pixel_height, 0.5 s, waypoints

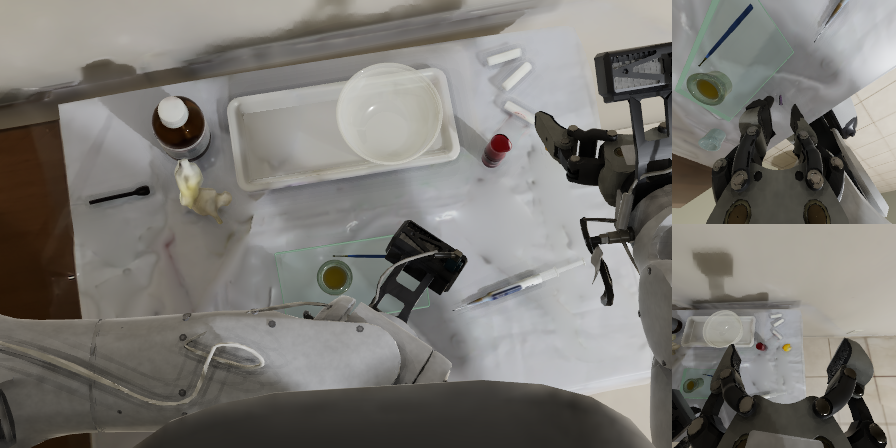R 241 813 283, -14 56 82, 99 0 17, 121. L 48 961 76, 9 99 14, 84 0 -55, 20. Camera 997, 0 98 21, 100 0 0

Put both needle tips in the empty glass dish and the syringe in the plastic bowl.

L381350010500500500499
